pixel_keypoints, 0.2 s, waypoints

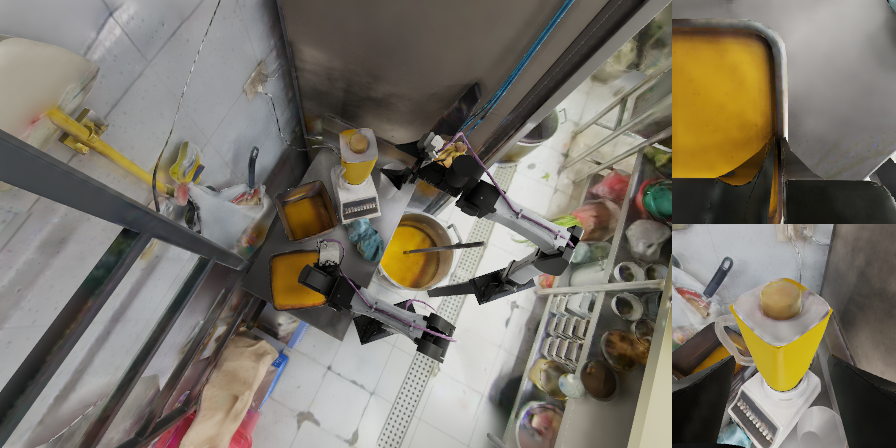R 154 -182 835, -83 -52 19, 55 -80 22, 83. L -40 170 1021, -19 -28 94, 98 -9 17, 5. Camera 1156, -1 -26 -96

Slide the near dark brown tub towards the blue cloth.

R605443496556433495577387496 L503599497499572496494572498
